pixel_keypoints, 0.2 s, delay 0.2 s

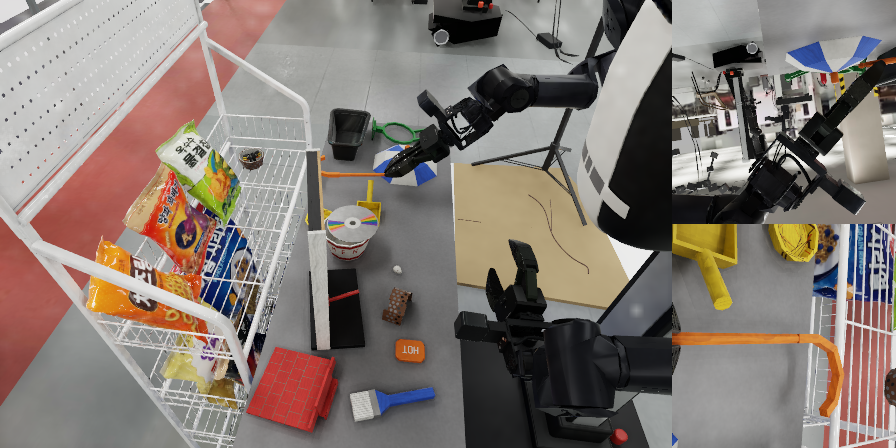R 140 -137 1117, -75 46 48, 2 -71 71, 9. L 337 52 864, 3 -70 71, 14 -70 -70, 94. Camera 763, -1 -70 -71

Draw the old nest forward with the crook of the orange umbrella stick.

R564379480527417490527410484
